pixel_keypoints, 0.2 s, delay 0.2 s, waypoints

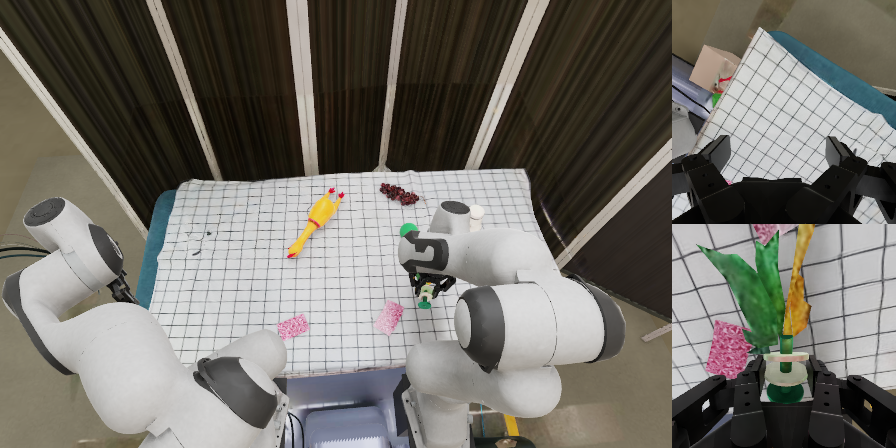R 266 200 1183, -6 74 67, 99 15 -7, 37. L -500 156 966, 1 55 84, -57 -69 45, 85. Camera 1210, 0 -54 -84

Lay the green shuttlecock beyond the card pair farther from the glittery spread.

R600561495585601495598604495 L269563500287571502302624499
